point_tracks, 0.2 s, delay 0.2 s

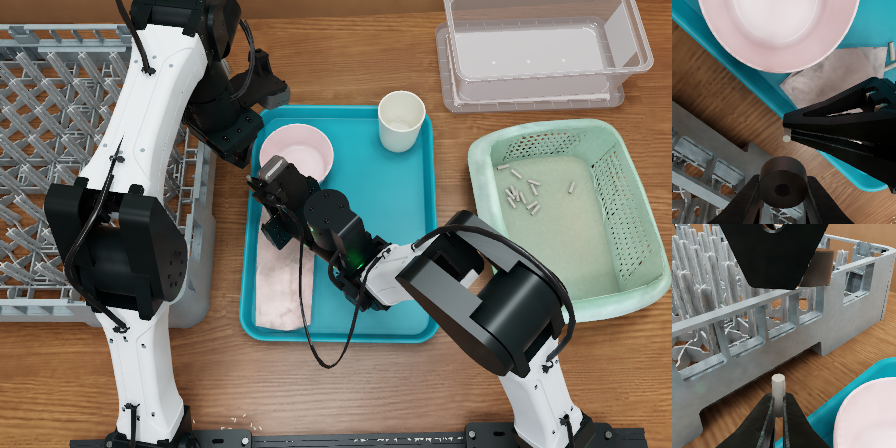R -119 -57 858, -73 -51 44, 65 -71 25, 4. L -137 -97 801, 12 47 87, 71 57 -41, 21. Camera 868, -1 -36 -93
0: (314.1, 227.4, 0.804)
1: (250.7, 191.7, 0.855)
2: (261.9, 180.3, 0.861)
10: (210.6, 97.4, 0.697)
11: (247.1, 162.5, 0.793)
12: (228.3, 147.1, 0.810)

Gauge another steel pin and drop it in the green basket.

0: (309.4, 219.2, 0.793)
1: (248.0, 177.4, 0.841)
2: (257.9, 168.5, 0.846)
10: (210.5, 97.4, 0.697)
11: (242.1, 158.5, 0.797)
12: (232.9, 151.0, 0.805)
